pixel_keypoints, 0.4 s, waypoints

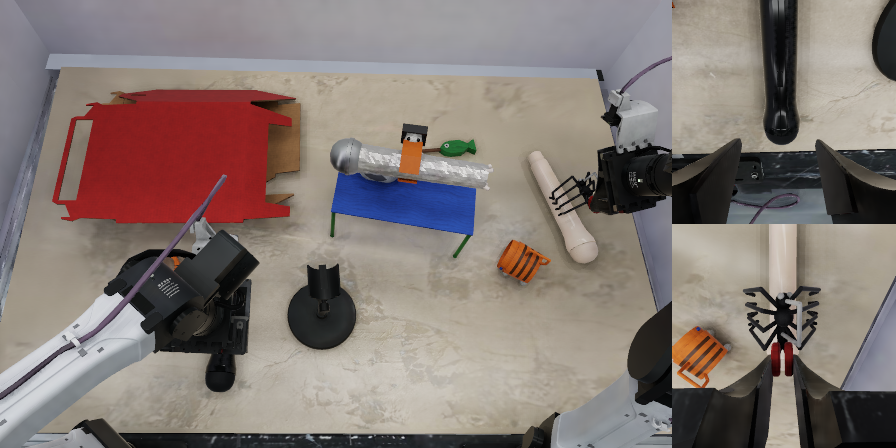R 430 -38 837, -17 -4 99, 96 -23 15, 18. L -180 173 757, -2 23 97, 100 5 1, 65. Camera 862, 3 -41 -91

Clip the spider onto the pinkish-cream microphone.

R815472516753469515764465512 L358675500409677500348673500
